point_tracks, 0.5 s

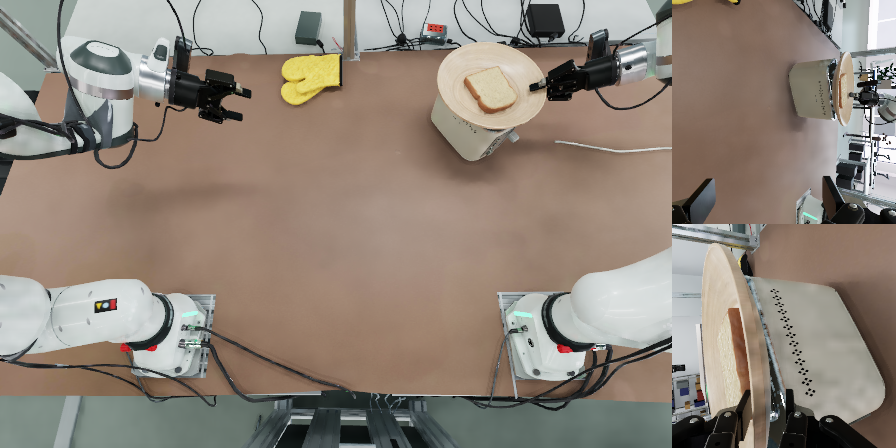R 567 -380 879, -85 10 52, 52 32 79, 31. L -223 -293 772, 87 9 48, 48 -32 -82, 88. Camera 935, -3 -32 -95
0: (588.1, 76.4, 0.816)
1: (534.3, 84.9, 0.859)
2: (534.6, 96.8, 0.899)
10: (194.9, 93.0, 0.715)
11: (252.8, 92.7, 0.728)
12: (242.2, 120.0, 0.816)

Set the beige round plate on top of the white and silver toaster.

0: (598.7, 73.1, 0.805)
1: (543.7, 81.6, 0.847)
2: (543.5, 93.9, 0.888)
10: (194.9, 92.9, 0.715)
11: (252.8, 92.6, 0.728)
12: (242.2, 119.9, 0.816)
